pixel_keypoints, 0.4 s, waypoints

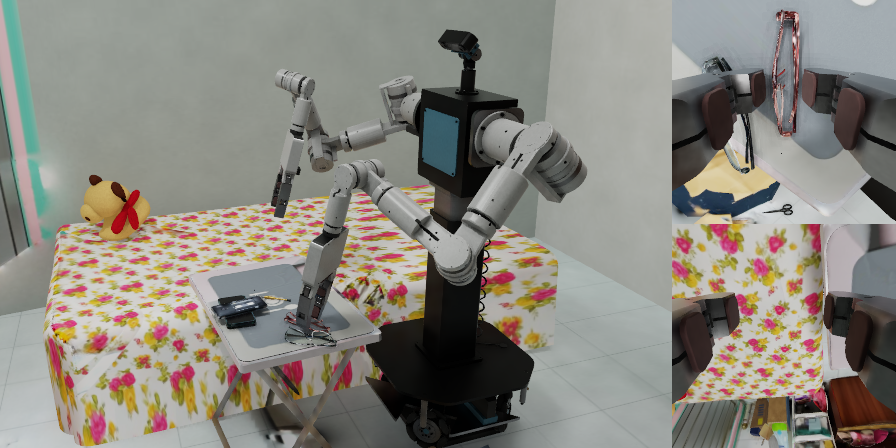R -210 -53 2263, -26 92 29, 16 34 -93, 101. L -76 270 1765, -23 87 44, 47 -30 83, 51. Camera 881, 0 -94 -34

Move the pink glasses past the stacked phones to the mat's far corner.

R450431500441471498443485502 L482595503477642498469654507
